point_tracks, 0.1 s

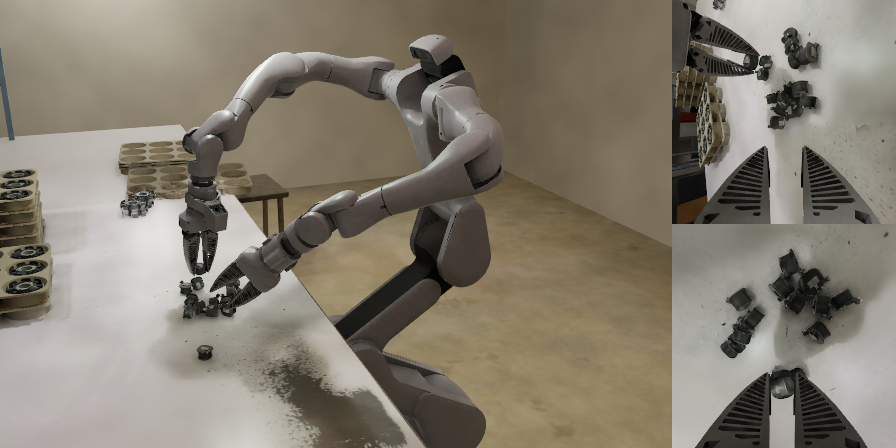R -351 113 1871, -11 89 44, -77 20 -60, 31. L -260 166 1673, -68 51 52, 65 76 11, 44. Base. Camera 820, 0 -94 -34
0: (201.2, 226.2, 1.819)
1: (208.5, 265.4, 1.887)
2: (190.9, 270.1, 1.856)
10: (255.6, 271.3, 1.610)
11: (232.2, 306.3, 1.676)
12: (213.8, 285.6, 1.669)
base: (0.000, 0.000, 0.000)

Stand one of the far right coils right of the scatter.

0: (202.9, 222.0, 1.843)
1: (206.9, 263.9, 1.897)
2: (193.5, 266.2, 1.874)
10: (254.1, 265.9, 1.629)
11: (232.3, 303.7, 1.691)
12: (216.3, 281.4, 1.697)
